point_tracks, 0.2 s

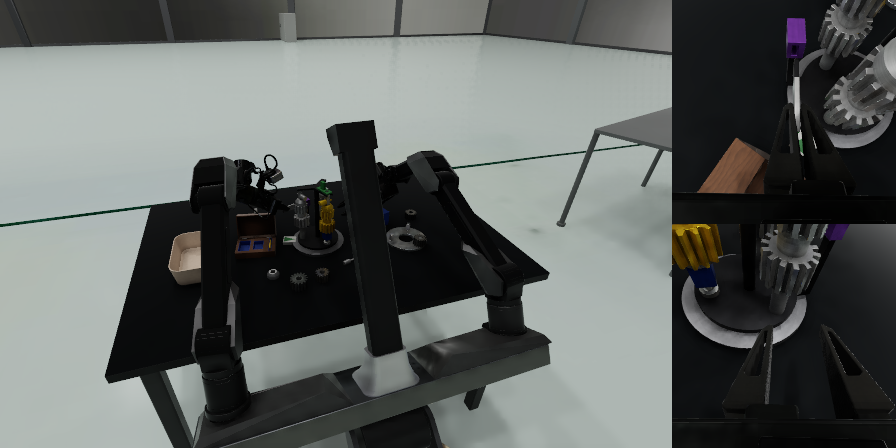R 23 -50 1207, -91 41 1, -29 -67 68, 35. L -164 -53 1146, 66 22 72, 61 41 -68, 4. Camera 680, 0 -85 -53
0: (374.6, 194.8, 1.206)
1: (345.2, 214.5, 1.189)
2: (340.2, 204.2, 1.226)
10: (255.3, 197.3, 1.060)
11: (287.5, 209.0, 1.138)
12: (283.8, 206.2, 1.154)

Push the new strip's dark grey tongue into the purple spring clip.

0: (369.8, 199.1, 1.204)
1: (340.4, 218.7, 1.182)
2: (335.6, 209.1, 1.224)
10: (255.3, 197.3, 1.060)
11: (287.2, 208.7, 1.140)
12: (284.1, 206.4, 1.153)
